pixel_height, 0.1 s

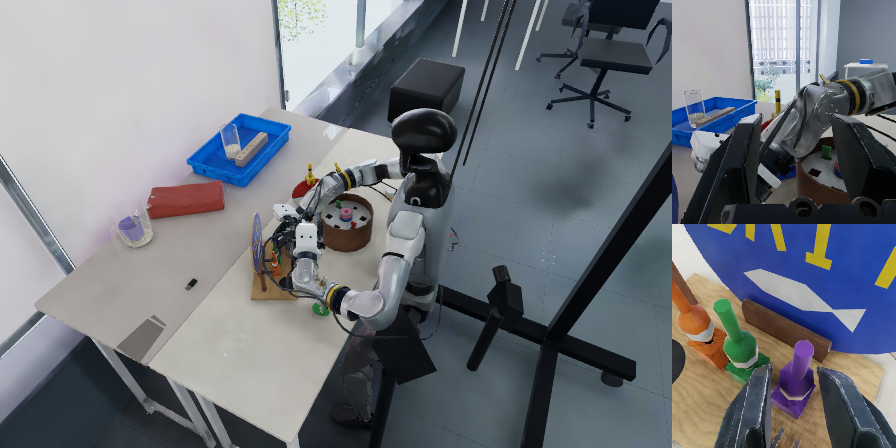R -165 906 838, -68 58 -44, -53 1 85, 25. L -59 737 768, 2 -21 98, 100 2 -1, 38. Camera 966, 1 70 71, 100 -1 0

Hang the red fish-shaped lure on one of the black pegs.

R278241064500500500507 L308220230501499501501
